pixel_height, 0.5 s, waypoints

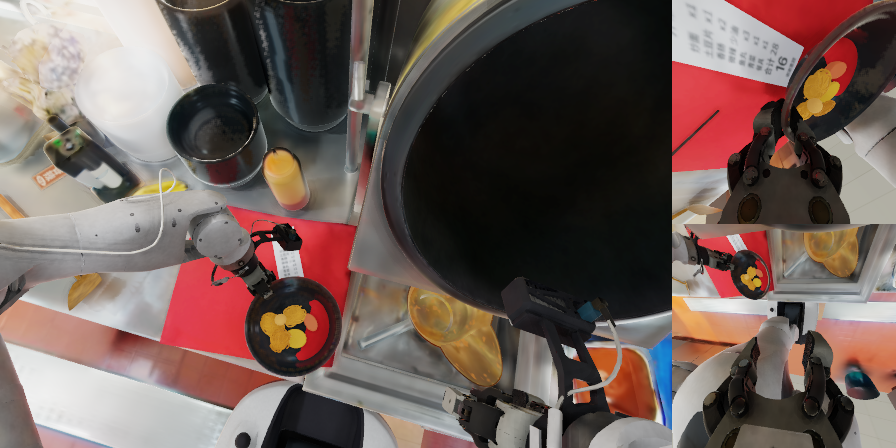R 146 428 -55, -17 97 14, 94 21 -28, 62. L -145 823 118, 27 90 -34, 56 -43 -71, 6. Camera 872, 0 95 32, 100 0 0

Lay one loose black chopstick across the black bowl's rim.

R478407444500500500501 L266290060500500500524
